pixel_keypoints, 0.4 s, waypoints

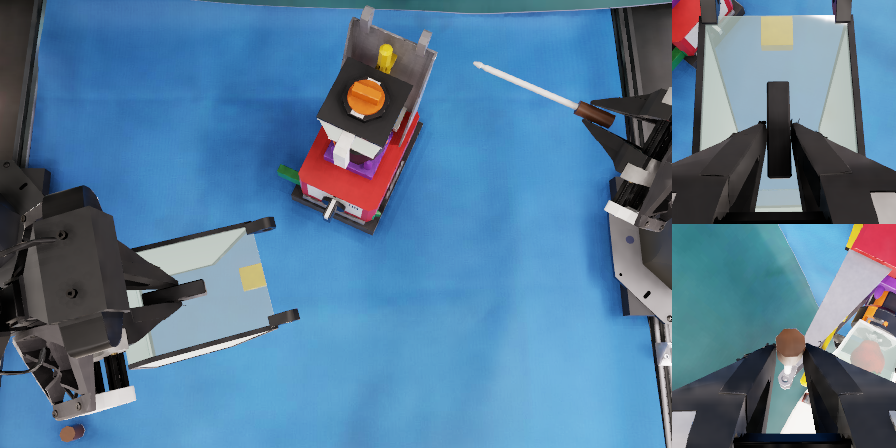R 254 -104 570, -51 -45 73, -36 89 29, 13. L -138 58 480, 57 1 82, 27 94 -20, 12. Camera 790, 1 -22 -97

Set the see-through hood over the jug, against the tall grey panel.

R872409500767326503756354497 L211546334366520388352487384
